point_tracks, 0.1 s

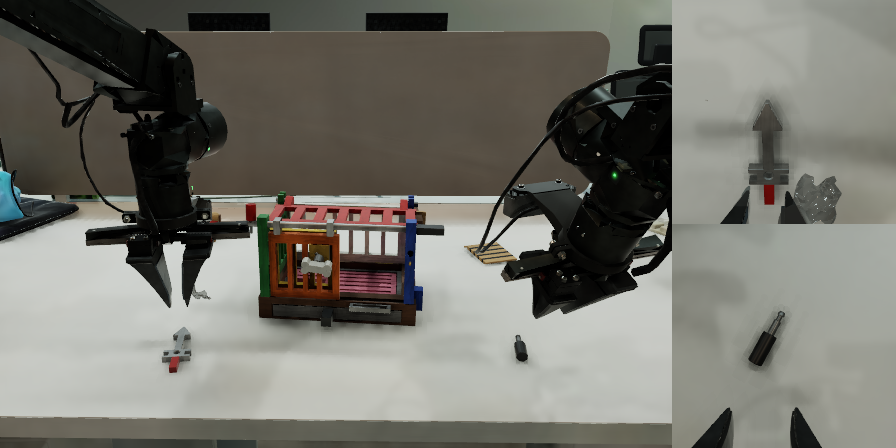R 222 86 576, -12 70 71, 95 -12 28, 31. L -177 81 631, 1 94 33, 99 -5 10, 17. Camera 343, 0 -95 -32
0: (608.0, 226.5, 0.491)
1: (532.9, 312.4, 0.569)
2: (574.9, 304.2, 0.583)
10: (165.9, 193.4, 0.592)
11: (194.3, 295.9, 0.633)
12: (160.7, 297.9, 0.629)

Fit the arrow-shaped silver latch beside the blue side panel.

0: (606.6, 227.9, 0.490)
1: (529.8, 314.3, 0.566)
2: (570.7, 306.5, 0.581)
10: (165.0, 194.5, 0.591)
11: (192.6, 297.3, 0.632)
12: (159.7, 299.1, 0.628)
